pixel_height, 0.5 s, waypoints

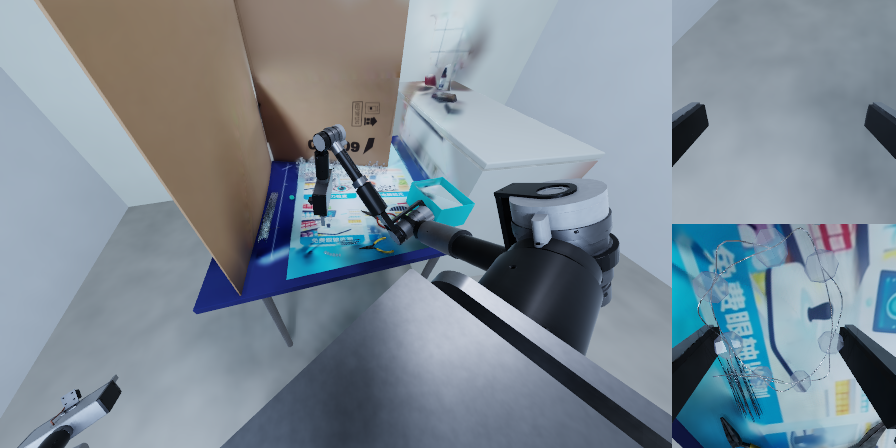R -43 569 588, -1 100 0, 11 0 99, 58. L -696 787 88, -50 67 55, 76 2 65, 82. Base. Head -40 45. Camera 657, 0 72 70, 100 0 0

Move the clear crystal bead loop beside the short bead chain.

R310243053500505500489 B500500500 E501500
